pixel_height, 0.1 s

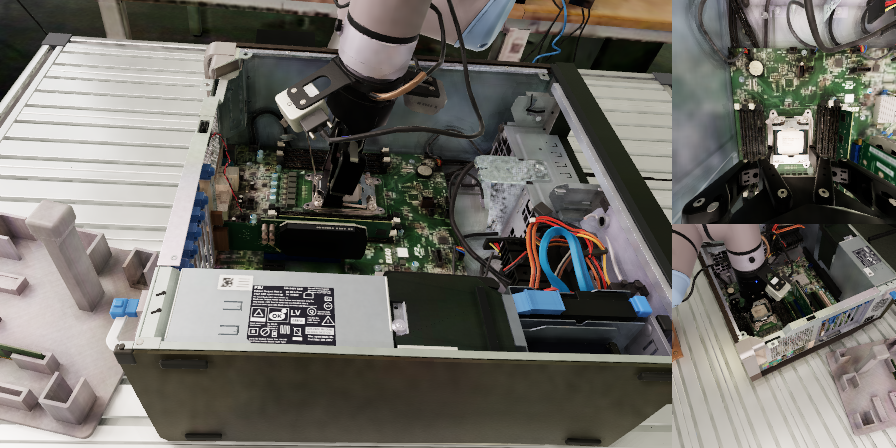R 32 453 489, -17 98 -2, 1 -1 -100, 60. Camera 492, 6 73 68, 100 -8 0

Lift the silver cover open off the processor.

R333182041500500506498
